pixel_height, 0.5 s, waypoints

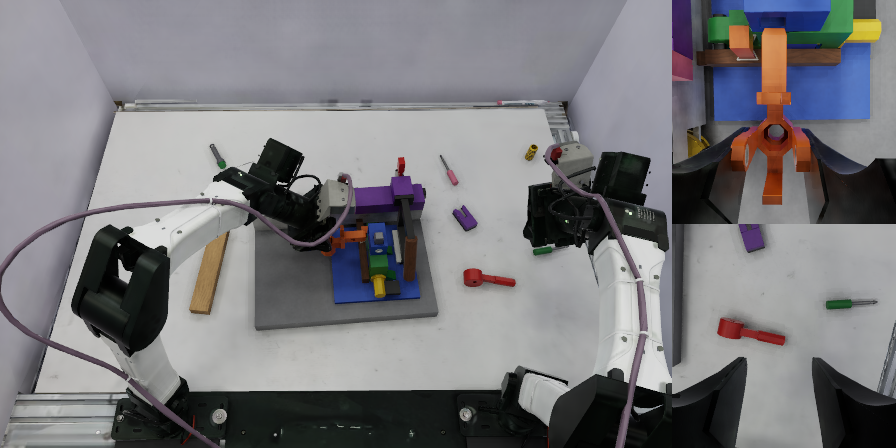R 357 748 445, -13 76 64, 98 1 19, 49. L -20 833 477, 74 67 4, 5 0 -100, 40. Camera 954, 0 86 52, 100 0 0

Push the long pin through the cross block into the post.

R543228206500500500501 L328236119500500501460
